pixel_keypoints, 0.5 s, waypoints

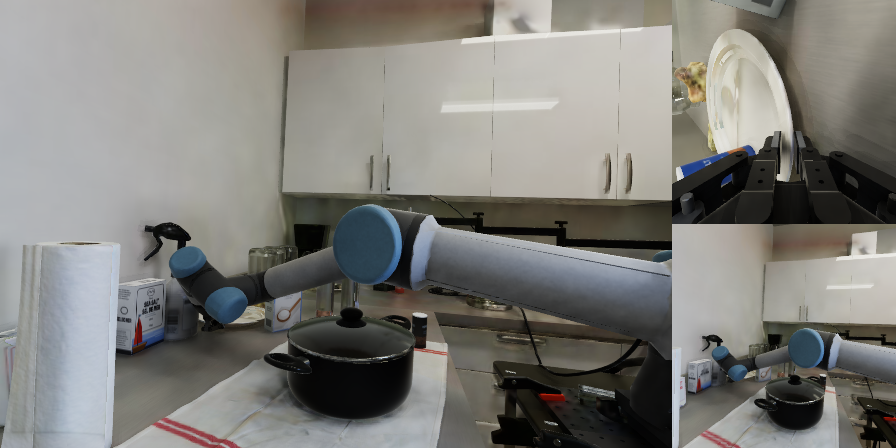R -331 279 931, 0 69 73, -5 73 -68, 12. Camera 320, 4 -100 0

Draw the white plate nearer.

R381612494390639490389650499
